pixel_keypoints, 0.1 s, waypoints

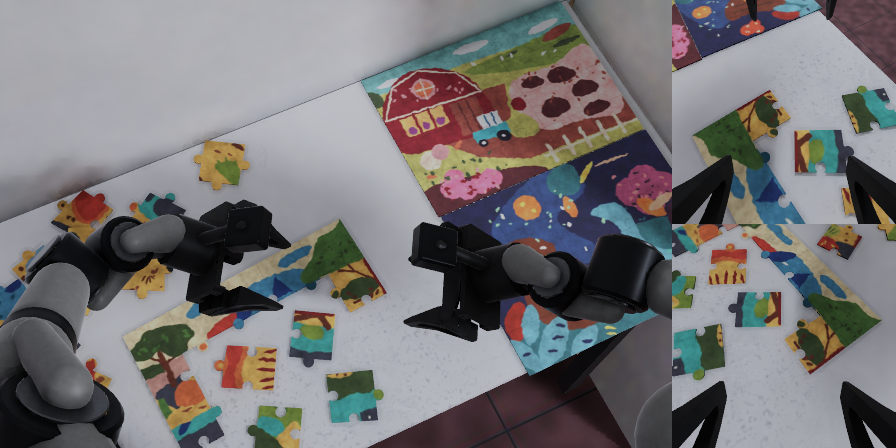R 92 75 1054, -73 21 65, 10 -91 41, 72. L -68 57 1057, 80 31 51, -10 91 -40, 72. Camera 1095, 0 -41 -91

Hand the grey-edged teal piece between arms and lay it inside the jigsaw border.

done
